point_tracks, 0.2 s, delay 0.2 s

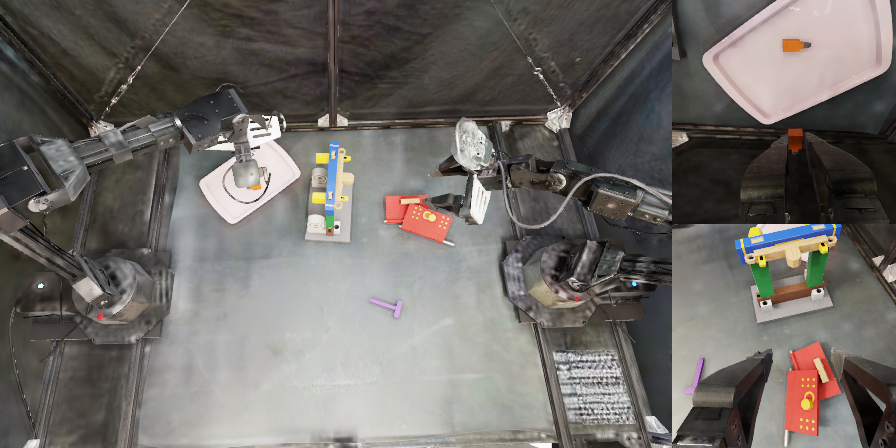R 181 -71 742, -74 2 67, 29 -89 35, 50. L -195 -171 856, -12 12 99, -97 20 -14, 12. Camera 869, 1 -35 -94
0: (494.7, 180.8, 0.661)
1: (427.1, 202.7, 0.730)
2: (434.6, 171.6, 0.754)
10: (240.6, 126.5, 0.737)
11: (240.1, 147.5, 0.853)
12: (254.6, 145.1, 0.858)

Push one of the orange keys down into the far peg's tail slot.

0: (494.7, 180.8, 0.661)
1: (427.1, 202.9, 0.730)
2: (434.6, 171.5, 0.754)
10: (249.8, 124.7, 0.723)
11: (249.5, 139.3, 0.841)
12: (258.8, 140.7, 0.843)
